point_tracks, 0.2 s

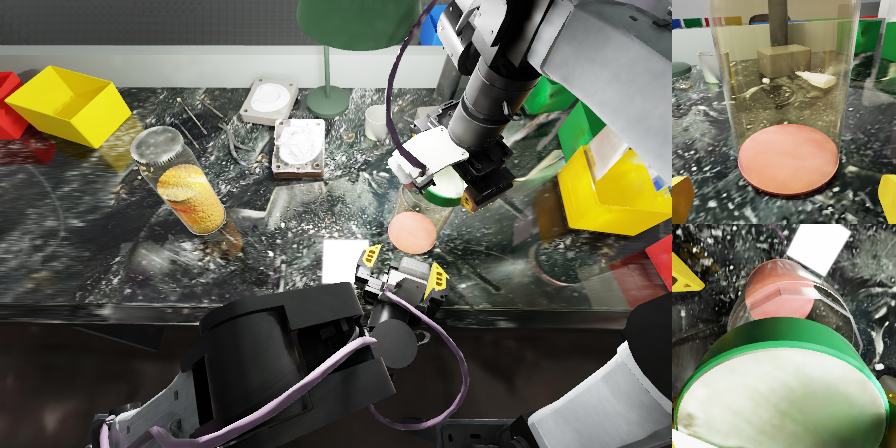R 161 -71 462, -1 42 91, -49 -79 36, 87. L 119 64 551, 35 -79 51, 94 30 -17, 94. Camera 559, -1 -49 -87
0: (482.9, 114.2, 0.354)
1: (471.1, 203.5, 0.443)
2: (425.4, 148.9, 0.482)
10: (386.7, 327.0, 0.490)
11: (437.8, 271.7, 0.542)
12: (373.6, 250.5, 0.561)

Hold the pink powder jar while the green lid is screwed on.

0: (470.8, 113.3, 0.359)
1: (454.8, 189.3, 0.457)
2: (423.9, 158.0, 0.479)
10: (386.8, 327.0, 0.490)
11: (438.0, 271.7, 0.542)
12: (373.5, 250.4, 0.561)
